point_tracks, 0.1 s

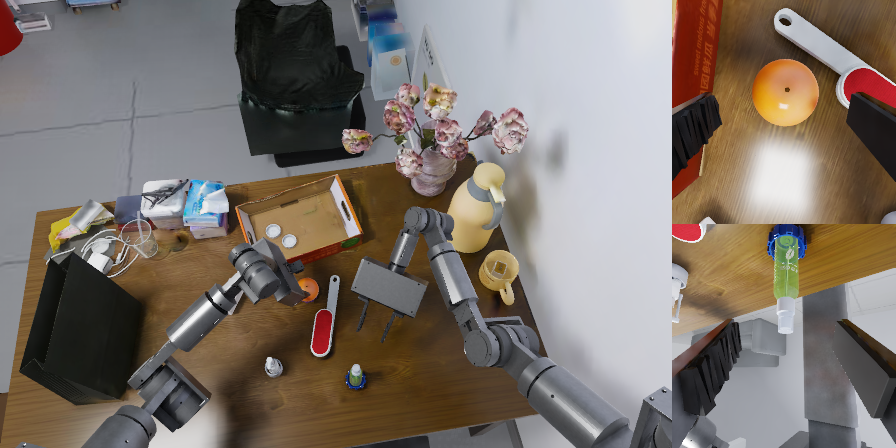R 88 263 1245, -33 92 21, 90 37 -22, 56. L -101 157 1371, 35 30 89, 47 77 -44, 77. Camera 1381, -2 -49 -87
0: (389.0, 287.4, 1.220)
1: (357.6, 325.0, 1.253)
2: (386.3, 338.0, 1.236)
10: (278.5, 272.6, 1.264)
11: (306.5, 297.1, 1.350)
12: (290.8, 267.6, 1.393)

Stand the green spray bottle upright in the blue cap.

done
